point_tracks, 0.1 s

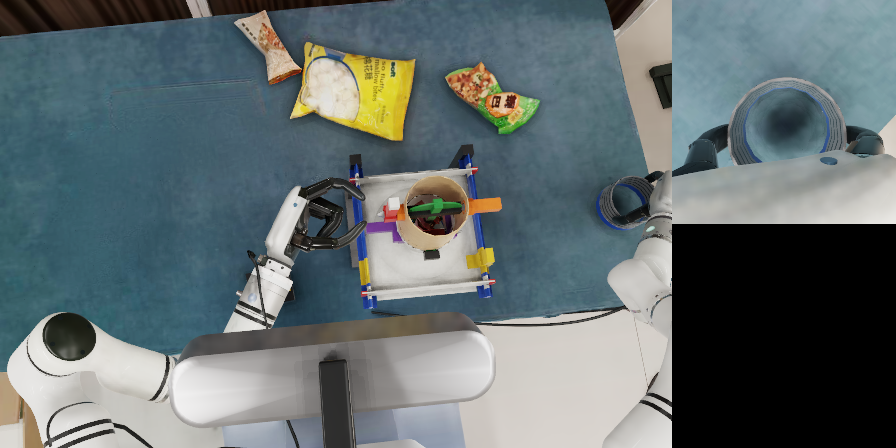R 559 -42 1086, -27 0 96, 65 -74 18, 91, tips -2 78 138, -10 159 146, -18 69 92, -34 75 80, -50 77 69. L 35 -17 778, 94 -15 -32, -8 -97 22, 29, tips -1 97 119, 17 124 146, 21 69 88, 37 74 78, 53 78 69. Camera 1119, 0 -23 -97
0: (685.7, 199.4, 0.971)
1: (615.0, 223.7, 1.076)
2: (647.7, 180.8, 1.096)
3: (-0.002, 0.078, 0.138)
4: (-0.010, 0.159, 0.146)
5: (-0.018, 0.069, 0.092)
6: (-0.034, 0.075, 0.080)
7: (-0.050, 0.077, 0.069)
10: (281.7, 224.3, 0.817)
11: (360.3, 194.1, 0.784)
12: (363.4, 228.8, 0.773)
13: (-0.001, 0.097, 0.119)
14: (0.017, 0.124, 0.146)
15: (0.021, 0.069, 0.088)
16: (0.037, 0.074, 0.078)
17: (0.053, 0.078, 0.069)

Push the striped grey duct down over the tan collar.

0: (691.6, 196.2, 0.954)
1: (626.3, 211.7, 1.064)
2: (646.1, 186.0, 1.075)
10: (281.6, 224.3, 0.817)
11: (360.3, 194.2, 0.784)
12: (363.4, 228.7, 0.773)
13: (-0.002, 0.098, 0.118)
14: (0.017, 0.123, 0.146)
15: (0.020, 0.069, 0.088)
